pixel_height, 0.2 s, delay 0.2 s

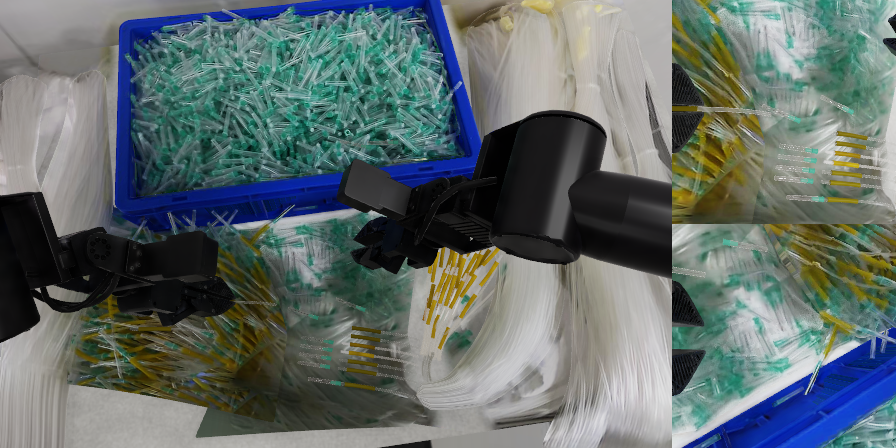R 41 696 226, -42 90 13, 29 0 96, 17. L -164 695 146, 43 90 1, 2 0 -100, 4. Camera 803, 0 93 36, 100 0 0

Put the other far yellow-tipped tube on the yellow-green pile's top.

R360263092499504501501 L205302111500501500496
